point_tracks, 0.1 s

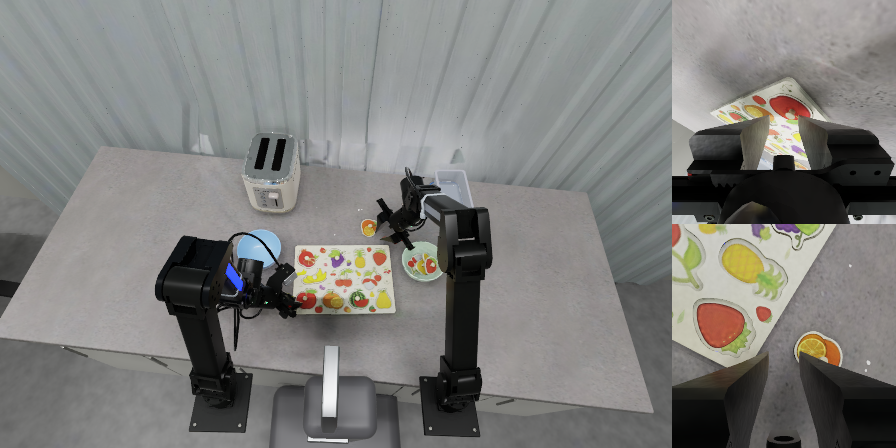R 134 32 1118, -46 40 79, -52 -84 12, 24. L -114 217 1029, 63 24 74, -65 -35 67, 30. Camera 1037, 2 -52 -86
0: (404.2, 218.0, 1.023)
1: (384.1, 240.6, 1.115)
2: (376.4, 228.4, 1.121)
10: (261.8, 297.9, 0.941)
11: (290.1, 297.6, 1.046)
12: (300.5, 306.5, 1.013)

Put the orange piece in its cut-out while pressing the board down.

0: (400.7, 212.3, 1.032)
1: (381.9, 236.4, 1.123)
2: (375.8, 223.6, 1.135)
10: (259.8, 299.8, 0.940)
11: (291.0, 296.3, 1.042)
12: (299.6, 308.3, 1.009)
